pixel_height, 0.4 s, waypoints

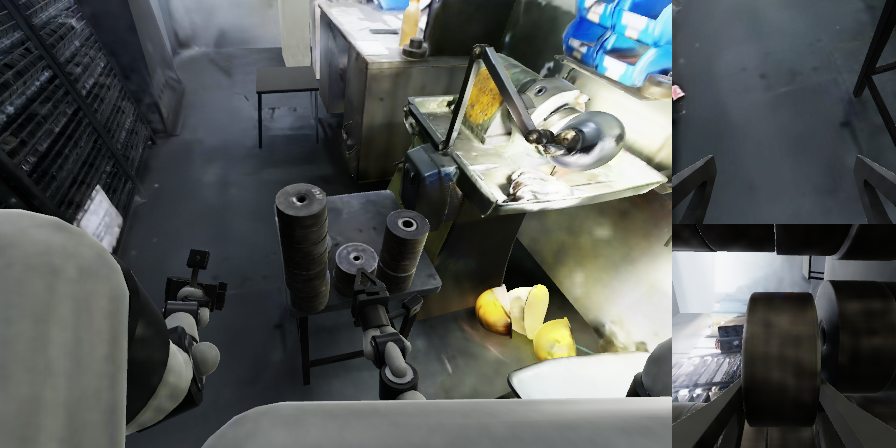R 81 605 457, -19 1 98, 1 100 -1, 41. L -316 724 505, -12 66 74, 98 18 0, 89. Base. Camera 723, 3 69 72, 100 -4 0

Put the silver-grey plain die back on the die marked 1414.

R361280115500500500487 B500500500
